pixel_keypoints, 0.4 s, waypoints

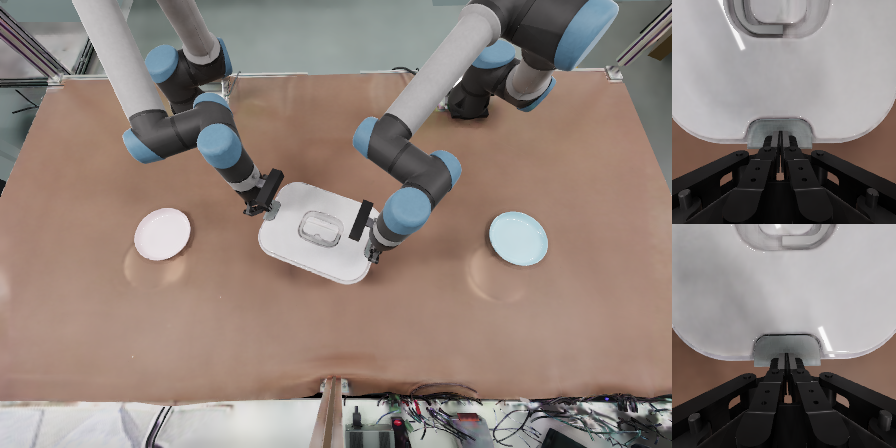R -198 -52 829, 11 37 92, -37 88 -31, 1. L 105 59 782, -8 30 95, 37 -88 30, 1. Camera 940, -2 -34 -94

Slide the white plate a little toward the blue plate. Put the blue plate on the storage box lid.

R417438470433459481426479473 L545509476542519483536541474
